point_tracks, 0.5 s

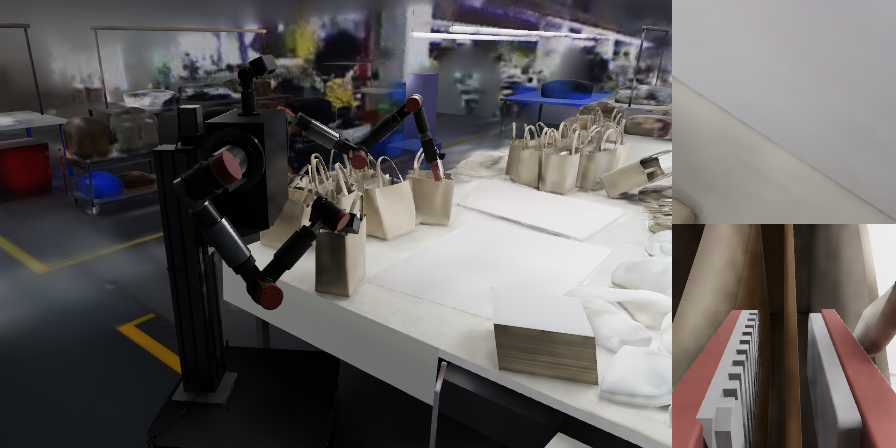R 25 21 1645, 24 26 93, 95 13 -28, 13. L 388 -189 1925, 31 91 27, -12 32 -94, 70. Camera 821, 0 -94 -34
0: (334.8, 220.8, 1.533)
1: (338.9, 229.8, 1.650)
2: (348.5, 231.2, 1.640)
10: (427.9, 145.8, 1.892)
11: (436.9, 178.0, 1.883)
12: (435.3, 172.6, 1.967)

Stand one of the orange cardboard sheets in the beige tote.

0: (333.4, 219.3, 1.517)
1: (337.1, 228.4, 1.635)
2: (347.9, 229.9, 1.624)
10: (427.9, 145.8, 1.892)
11: (436.9, 178.1, 1.883)
12: (435.3, 172.7, 1.967)
